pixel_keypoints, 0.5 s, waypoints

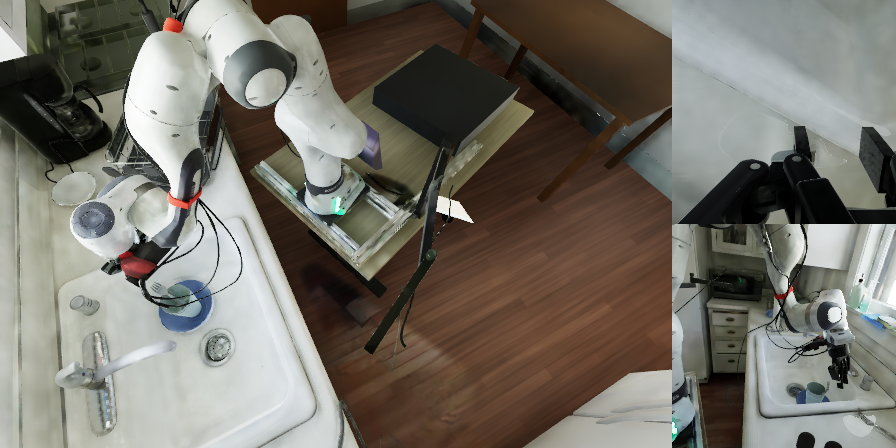R -565 91 881, -35 29 89, -46 78 -43, 37. Camera 904, 0 -48 -87

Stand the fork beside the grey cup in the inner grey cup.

R271519549293523546277549543
